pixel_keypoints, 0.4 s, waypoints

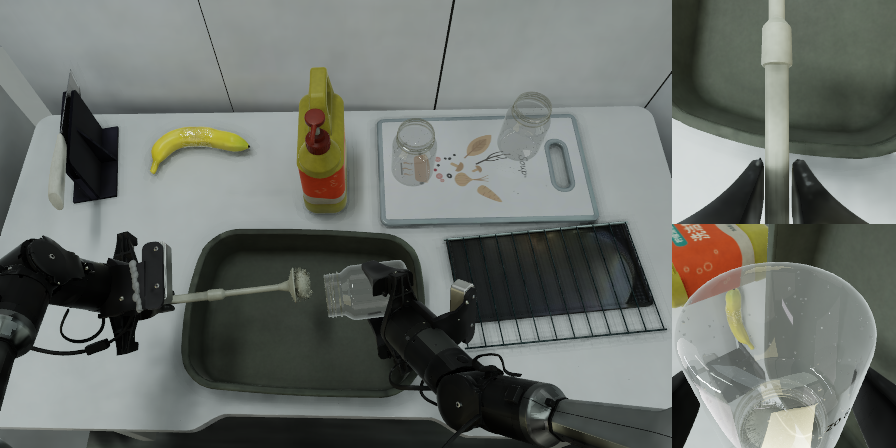R 52 97 771, -44 -40 81, 10 87 48, 77. L -238 106 779, 37 25 90, 12 94 -31, 15. Camera 869, -5 -46 -89

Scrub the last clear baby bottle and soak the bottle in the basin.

R586679500536571507539637493 L275615491338642495337620489
